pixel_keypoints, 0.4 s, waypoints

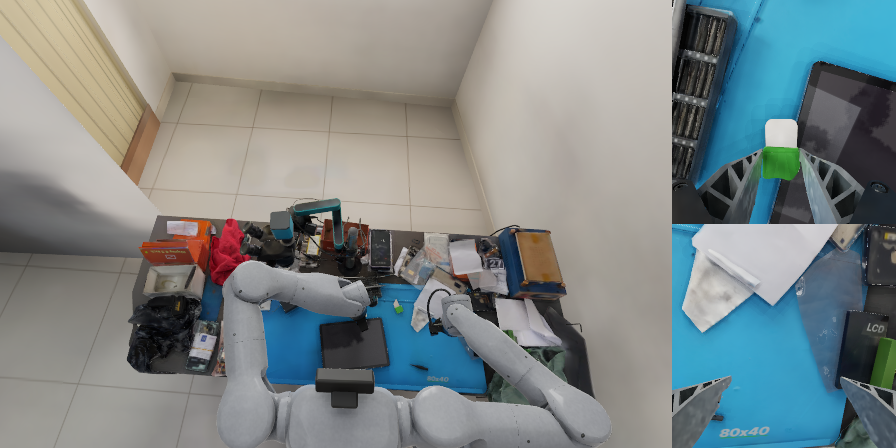R 378 355 1129, 21 45 87, 98 -15 -16, 82. L 78 330 1222, 14 43 89, 36 82 -45, 28. Camera 1273, 0 -47 -88

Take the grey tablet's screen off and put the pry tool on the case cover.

R611645507595661504626657502 L515622504519636509517629498
